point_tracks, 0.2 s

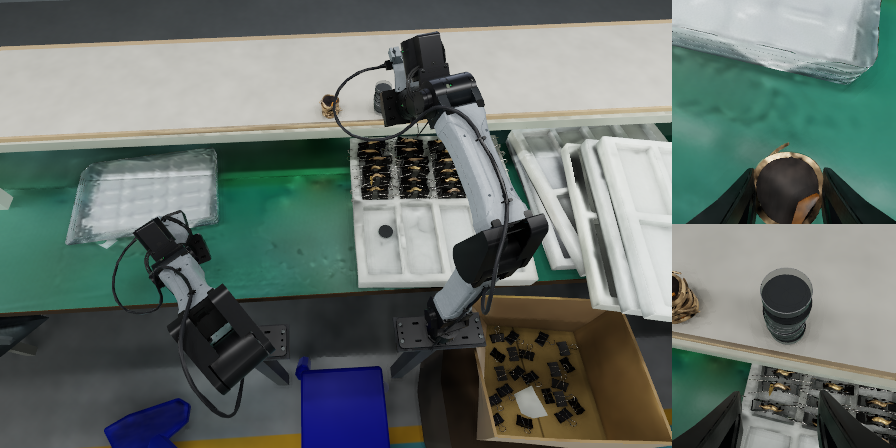R 125 -249 798, -18 -22 96, 97 -23 13, 46. L -363 61 932, -21 -12 97, 92 -36 15, 41. Camera 918, 0 -48 -88
0: (416.0, 102.9, 0.683)
1: (379.9, 110.8, 0.794)
2: (408.9, 105.0, 0.802)
10: (181.4, 258.5, 0.816)
11: (202.7, 243.8, 0.937)
12: (178.9, 252.9, 0.928)

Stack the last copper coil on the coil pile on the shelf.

0: (407.8, 152.3, 0.712)
1: (378.6, 151.2, 0.827)
2: (407.9, 148.3, 0.831)
10: (186.8, 229.4, 0.764)
11: (209.1, 214.0, 0.882)
12: (185.2, 219.6, 0.875)
